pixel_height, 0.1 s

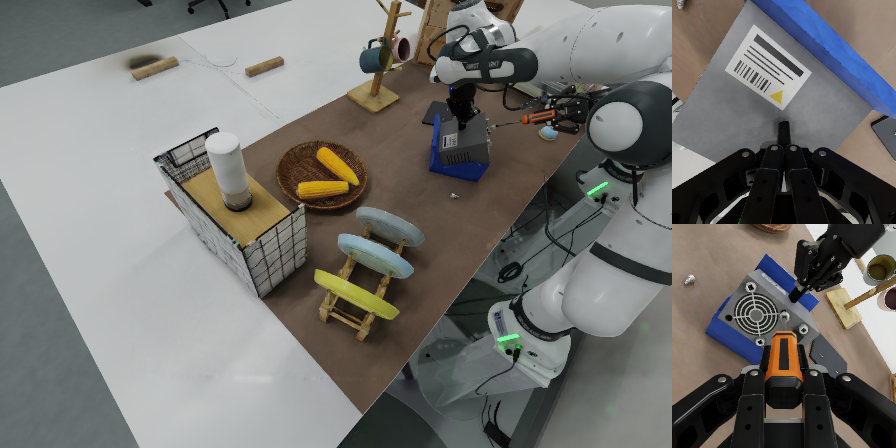R 633 521 745, -82 53 21, -14 -55 82, 25. L 454 609 799, 37 93 -8, -36 23 90, 0. Camera 743, 6 83 55, 100 -8 0

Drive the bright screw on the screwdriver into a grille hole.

R539118220500500500475 L464128128498501499499
